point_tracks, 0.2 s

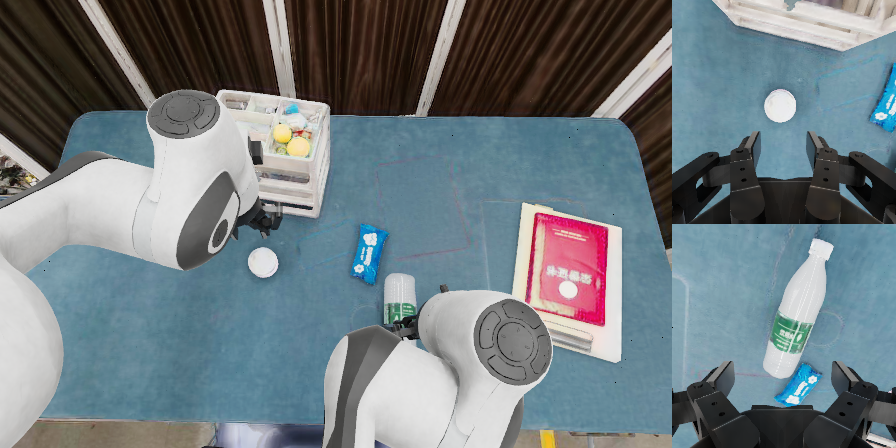R 143 156 671, -2 17 98, -97 24 -6, 85. L -149 12 706, 0 37 93, 100 -5 2, 42. Camera 864, 0 -37 -93
0: (444.6, 324.6, 0.552)
1: (454.5, 311.4, 0.674)
2: (393.2, 327.7, 0.667)
10: (233.0, 201.5, 0.594)
11: (267.1, 229.9, 0.707)
12: (230.8, 231.7, 0.705)

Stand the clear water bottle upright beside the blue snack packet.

0: (434.8, 327.6, 0.575)
1: (448.0, 317.6, 0.695)
2: (386.9, 326.8, 0.692)
10: (233.0, 201.3, 0.594)
11: (267.1, 229.7, 0.707)
12: (230.8, 231.6, 0.705)
